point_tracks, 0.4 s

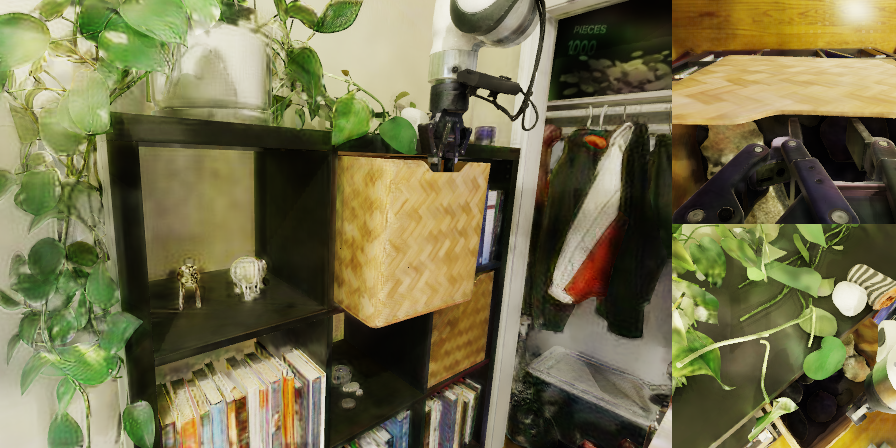R 216 -108 703, -3 98 21, -83 9 -56, 38. Camera 319, 3 -98 -18
0: (447.9, 109.3, 0.678)
1: (451.2, 170.9, 0.719)
2: (432.5, 171.1, 0.687)

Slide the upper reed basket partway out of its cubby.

0: (441.5, 89.1, 0.682)
1: (445.5, 151.7, 0.721)
2: (427.2, 150.6, 0.687)
